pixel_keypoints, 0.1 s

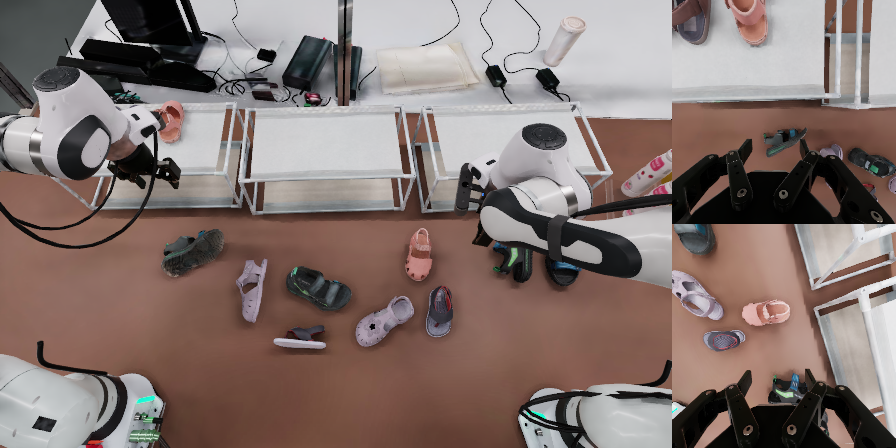R 361 9 919, 1 44 90, 26 -87 42, 85. L -438 -96 904, 2 38 92, 100 1 -3, 76. Camera 1012, 0 -46 -89

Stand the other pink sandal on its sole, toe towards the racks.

R641473533631532529619483528 L298441461344482464302481461
